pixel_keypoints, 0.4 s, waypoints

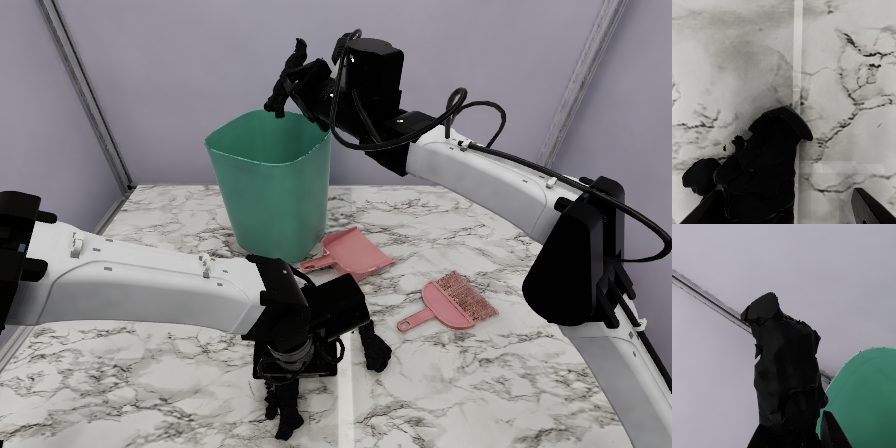R -75 -240 599, -67 -53 52, 39 35 85, 27. L -62 226 580, -2 53 84, 100 -1 3, 74. Camera 568, 1 -77 -64

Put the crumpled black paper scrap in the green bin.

R501335519452292537457304498 L456682514491709511432710510
